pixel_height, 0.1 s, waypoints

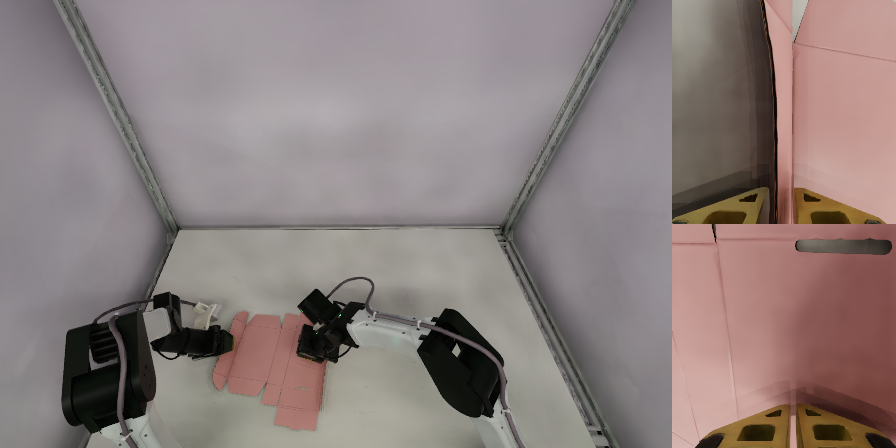R -72 846 367, -47 88 6, 88 47 -11, 0. L -268 845 390, 60 76 25, 80 -59 -9, 9. Camera 861, 0 71 70, 100 -1 0

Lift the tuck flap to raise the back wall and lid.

L230345020501501500501
